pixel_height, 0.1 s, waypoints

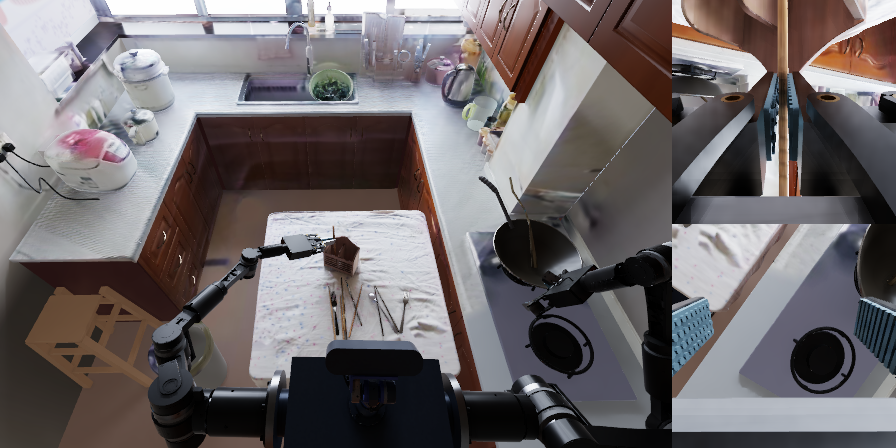R 563 861 422, 1 95 32, 78 -20 59, 84. L -17 1137 806, 82 36 44, -49 8 87, 6. Camera 1338, 0 79 62, 100 0 0

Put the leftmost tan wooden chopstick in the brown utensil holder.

R537296477 L331243186500501499494
